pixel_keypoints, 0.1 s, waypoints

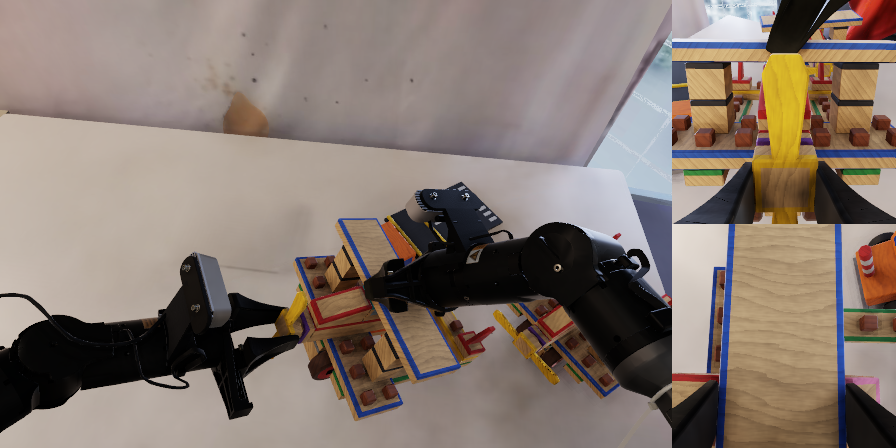R 72 74 539, -53 20 82, 84 -1 54, 63. L -62 120 512, 84 0 55, 37 74 -56, 31. Camera 733, 0 -61 -79

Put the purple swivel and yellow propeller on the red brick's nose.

R639575504550593529577589486 L338679497449666515444643481
